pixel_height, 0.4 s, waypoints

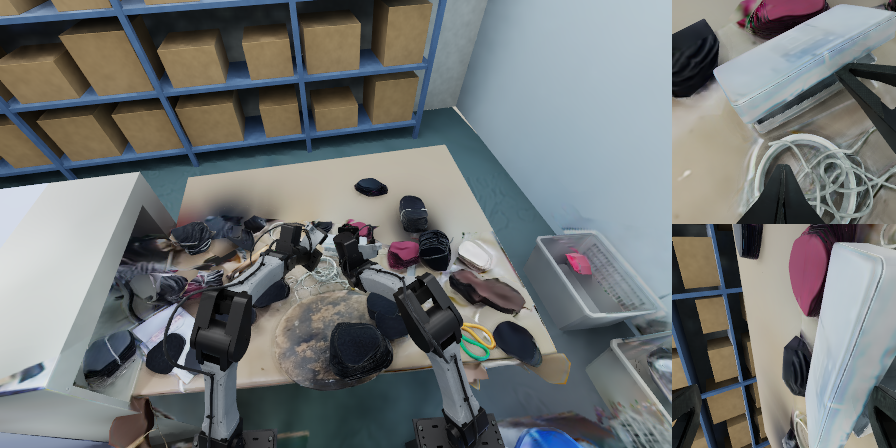R 17 790 607, -5 42 91, 0 91 -42, 98. L -85 807 557, 46 70 55, 76 1 -64, 0. Camera 895, -2 76 65, 100 3 0

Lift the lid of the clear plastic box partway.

R348236111499498498500 L320255076499498500500
